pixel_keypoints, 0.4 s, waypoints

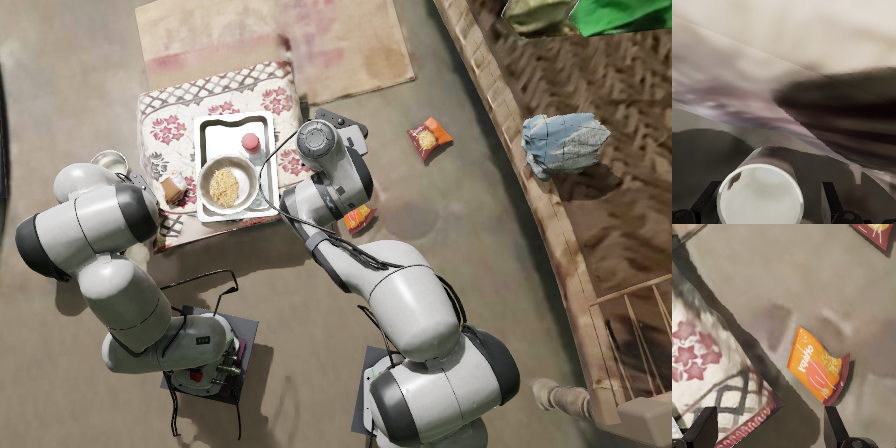R -8 -142 1144, 8 1 100, 91 40 -8, 68. L -603 -21 1434, 0 20 98, 59 79 -16, 66. Camera 1461, 0 -21 -98

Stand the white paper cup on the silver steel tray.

R492404500481406500513426500 L292474507317506506301471507
